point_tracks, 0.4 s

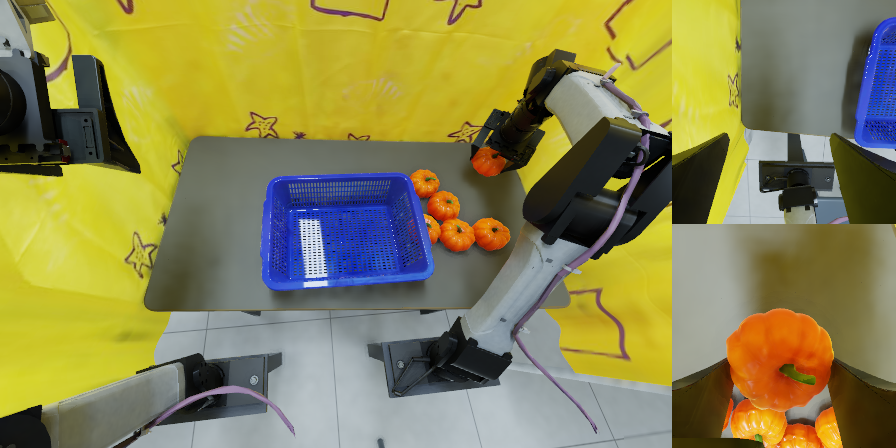R 400 -165 637, 18 15 97, 82 52 -23, 75. L -297 -74 294, -10 -8 99, 99 -6 10, 87. Camera 564, 5 -43 -90
0: (512.1, 138.7, 0.521)
1: (471.0, 153.1, 0.648)
2: (505.9, 169.8, 0.626)
10: (-59.1, 135.0, 0.175)
11: (138.3, 160.9, 0.299)
12: (42.1, 164.5, 0.289)

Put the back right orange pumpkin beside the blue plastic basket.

0: (519.1, 132.1, 0.501)
1: (483.6, 149.3, 0.624)
2: (504.2, 159.3, 0.612)
10: (-59.2, 134.9, 0.175)
11: (138.2, 160.8, 0.299)
12: (42.0, 164.4, 0.288)
